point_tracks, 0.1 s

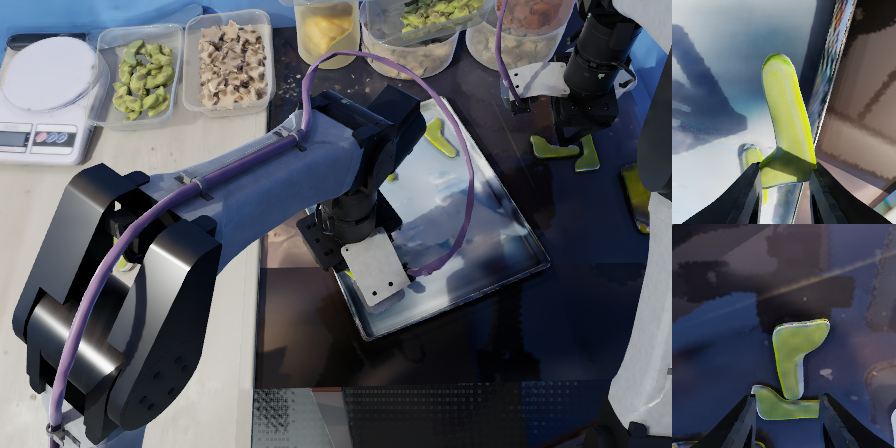R 309 -129 781, 4 50 87, 9 -86 49, 32. L 18 40 708, 3 47 88, -86 47 -22, 24. Camera 688, -5 -46 -88
0: (595.5, 62.9, 0.677)
1: (566.7, 143.9, 0.768)
2: (562.7, 113.7, 0.794)
10: (349.0, 207.9, 0.602)
11: (335.0, 265.3, 0.703)
12: (365.5, 248.1, 0.713)

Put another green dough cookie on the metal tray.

0: (604.2, 57.2, 0.664)
1: (574.4, 139.0, 0.757)
2: (568.8, 107.2, 0.782)
10: (358.8, 207.4, 0.599)
11: (347.3, 262.5, 0.701)
12: (371.2, 250.0, 0.708)
